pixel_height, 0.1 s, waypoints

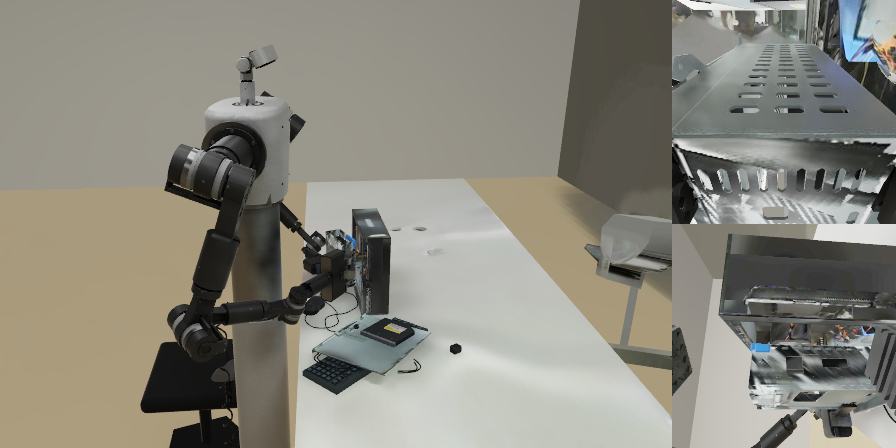R 46 795 1788, 54 5 84, 2 100 -7, 79. L -1 921 2021, 41 -12 -90, 91 -1 42, 52. Camera 1031, 0 34 94, 100 0 0

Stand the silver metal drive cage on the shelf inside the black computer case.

R350266235499500500501 L340268118500501499459
